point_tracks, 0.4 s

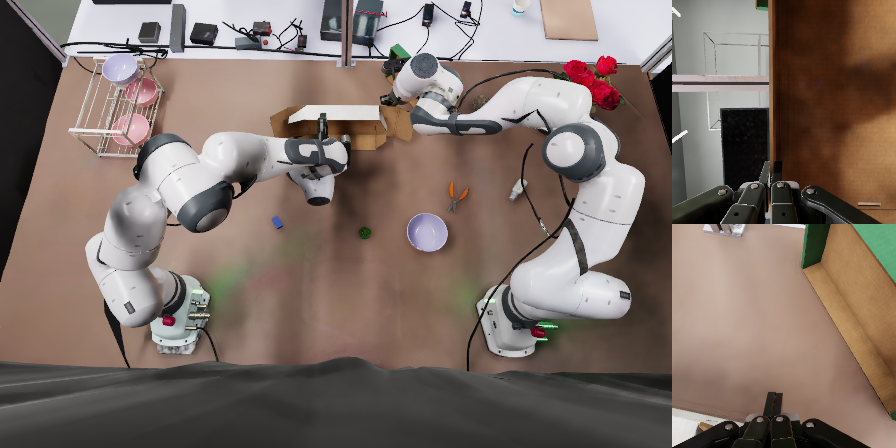R 205 -428 1294, -7 -5 100, 98 -18 6, 0. L -43 -369 1258, 2 -86 50, 1 50 86, 4. Camera 1219, -1 -32 -95
0: (402.1, 93.1, 1.174)
1: (390.9, 104.1, 1.293)
2: (396.5, 103.2, 1.294)
10: (322.0, 143.4, 1.198)
11: (323.6, 119.9, 1.269)
12: (323.4, 114.6, 1.248)

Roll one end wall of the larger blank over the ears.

0: (402.9, 105.6, 1.146)
1: (391.2, 114.4, 1.265)
2: (397.0, 113.4, 1.266)
10: (322.0, 147.1, 1.196)
11: (323.3, 124.5, 1.270)
12: (323.1, 119.9, 1.253)
